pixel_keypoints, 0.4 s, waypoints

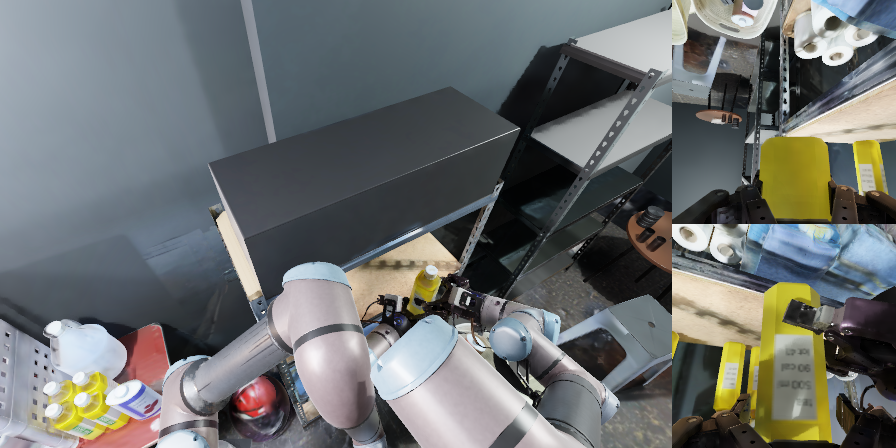R 243 183 940, -72 -16 68, -62 59 -52, 82. L 250 236 998, 65 -32 69, -73 -50 46, 54. Camera 989, -2 -66 -75

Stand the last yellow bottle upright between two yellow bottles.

R628619503592586491580609514 L563651500579614491589624509
